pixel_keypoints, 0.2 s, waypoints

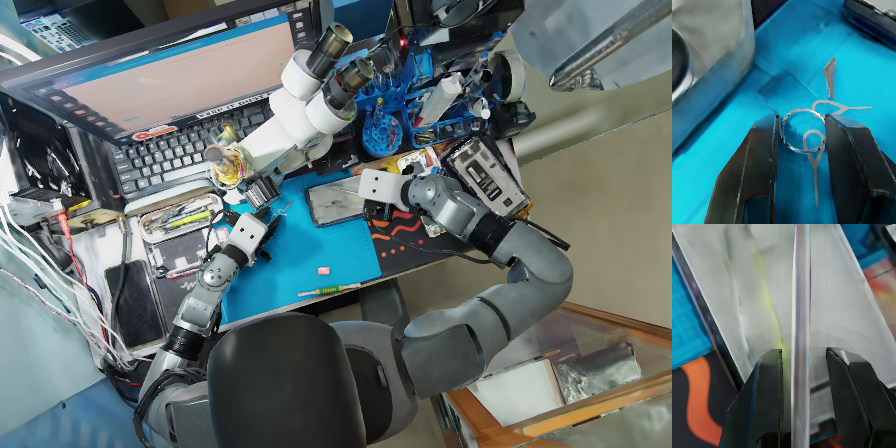R 74 -57 832, -51 -6 86, 20 -98 5, 18. L -121 -16 842, 50 -65 57, 80 60 -1, 19. Camera 851, 2 -4 -100

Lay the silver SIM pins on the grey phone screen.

R581456499537470499541441499 L397554501443495502431482503
